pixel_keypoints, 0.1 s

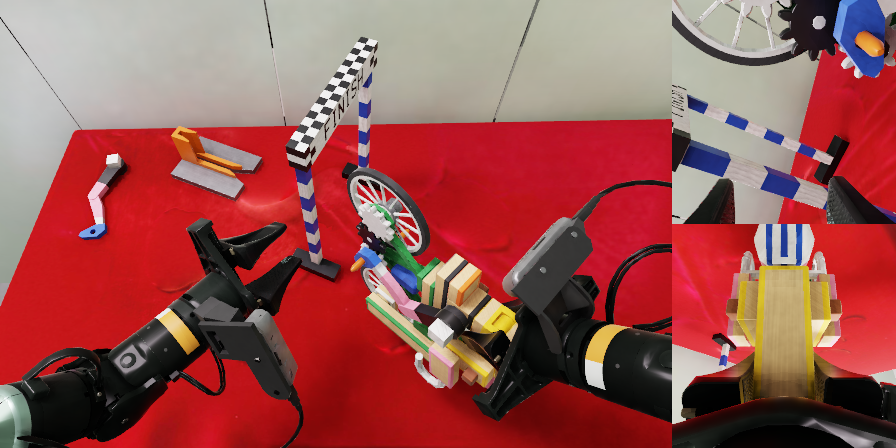R 155 108 490, -41 3 91, -71 61 -34, 31. L -61 28 527, 63 -56 53, 31 81 49, 40. Camera 693, -4 -52 -85

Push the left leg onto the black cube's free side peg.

R751730495639654465630677487 L344581563424516580395452594
